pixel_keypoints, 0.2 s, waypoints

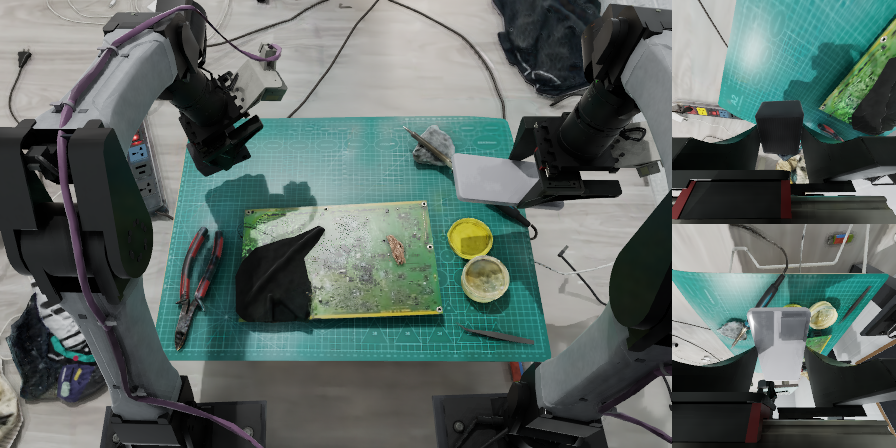R 265 -62 663, -2 45 89, 1 89 -45, 72. L -183 -121 754, 28 26 92, 47 80 -37, 58. Camera 721, -2 -42 -91

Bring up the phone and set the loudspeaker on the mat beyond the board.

R722360499679417485685464513 L371326513417398517411371499
